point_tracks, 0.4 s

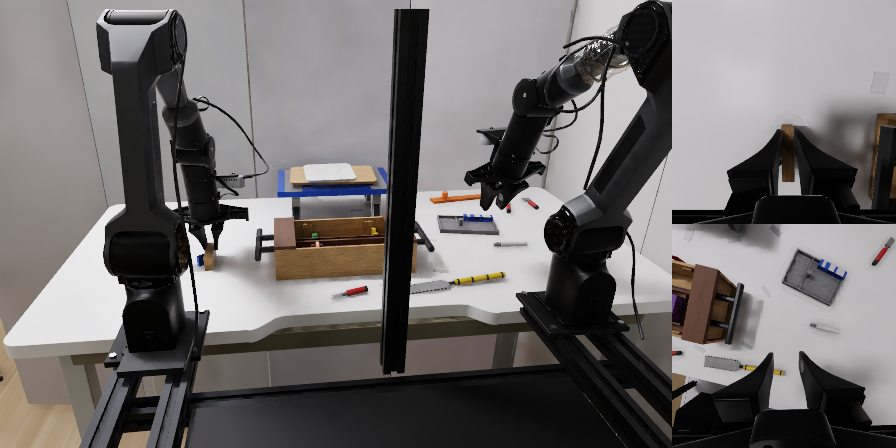R 298 -41 951, -12 74 66, 93 -15 34, 31. L -255 39 1013, -3 78 63, 99 -5 11, 15. Camera 475, 0 -92 -40
0: (515.3, 150.1, 0.872)
1: (481.4, 204.6, 0.942)
2: (503.4, 200.9, 0.960)
10: (202.4, 194.8, 0.938)
11: (219.4, 242.5, 1.015)
12: (201.8, 243.4, 1.011)

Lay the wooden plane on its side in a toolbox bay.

0: (515.5, 150.2, 0.872)
1: (481.4, 204.7, 0.942)
2: (503.6, 201.0, 0.960)
10: (206.4, 178.8, 0.925)
11: (219.4, 228.6, 1.001)
12: (209.3, 229.0, 0.999)
